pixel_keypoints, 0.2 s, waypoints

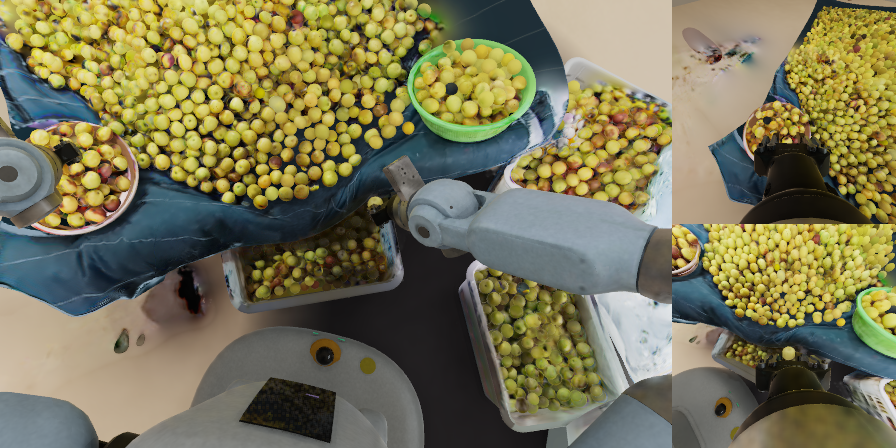R 81 -39 917, -23 -8 97, 83 -54 16, 29. L -495 -116 815, -34 -20 92, 81 -56 17, 40. Camera 1357, 0 -24 -97

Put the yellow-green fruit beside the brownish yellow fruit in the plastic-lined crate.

R573476523542480521559466521 L212412500245390501213419499
